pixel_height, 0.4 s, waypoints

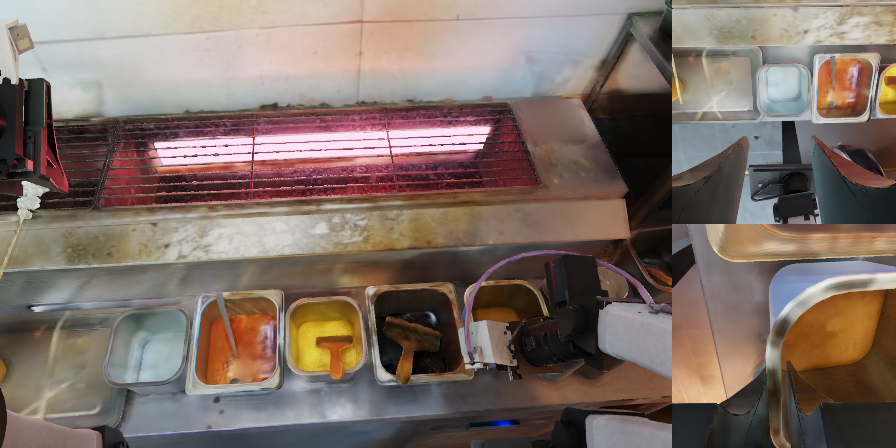R 292 745 248, -31 94 16, -7 -19 98, 9. L -327 395 325, 0 88 47, 100 -3 5, 46. Camera 850, 0 83 56, 100 0 0

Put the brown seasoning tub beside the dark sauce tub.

R515357104501500499491 L037181456500500500499
